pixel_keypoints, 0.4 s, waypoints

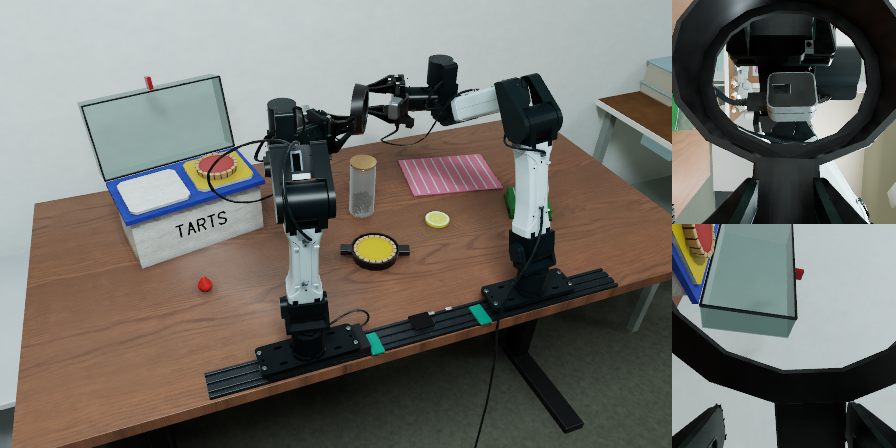R 73 -298 1391, -100 0 1, -1 -80 -59, 54. L 29 -216 1272, 80 -36 47, 0 -79 -61, 26. Camera 922, 0 -79 -61

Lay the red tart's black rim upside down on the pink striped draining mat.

R578310498528319488529301506 L468377501513344505513363498
